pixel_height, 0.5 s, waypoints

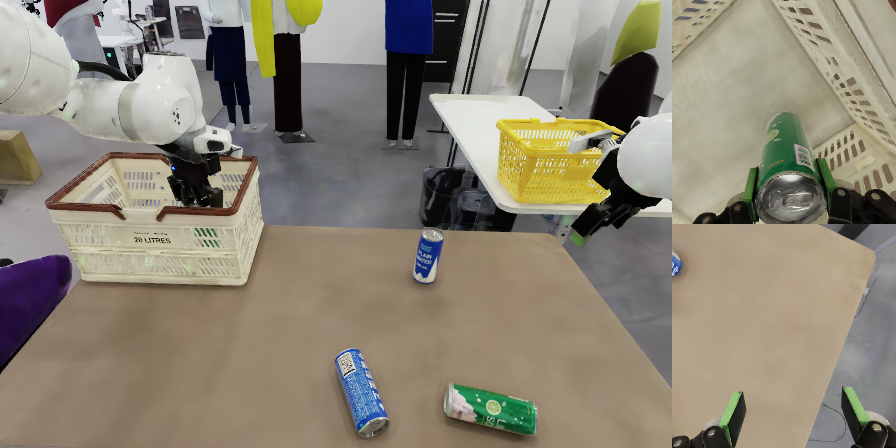R 482 395 544, 5 95 30, 91 -17 39, 88. L -292 477 686, 0 100 0, 86 0 -51, 54. Camera 612, 1 58 82, 100 -2 0

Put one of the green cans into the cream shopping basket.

R595233217500500500500 L204226116499501500513
